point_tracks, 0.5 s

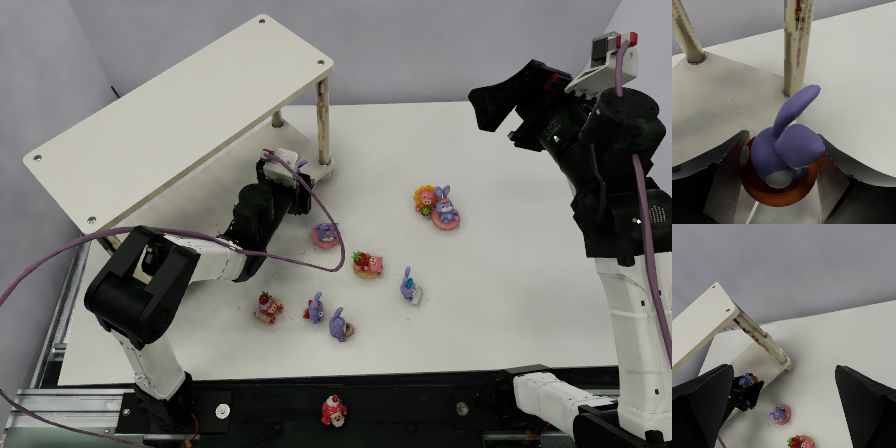R 232 -170 676, -26 -76 59, 87 8 48, 83. L -78 -97 1016, 37 -74 56, 93 32 -19, 53. Camera 952, 0 -51 -86
0: (550.0, 160.6, 0.605)
1: (477.2, 93.1, 0.651)
2: (530.2, 107.9, 0.701)
10: (272.7, 219.9, 0.949)
11: (314.4, 182.5, 1.009)
12: (282.1, 172.0, 1.023)

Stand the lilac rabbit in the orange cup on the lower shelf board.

0: (550.0, 160.5, 0.605)
1: (477.3, 93.1, 0.651)
2: (530.3, 107.8, 0.700)
10: (212.4, 235.6, 0.939)
11: (238.2, 189.0, 1.006)
12: (222.9, 186.8, 1.009)
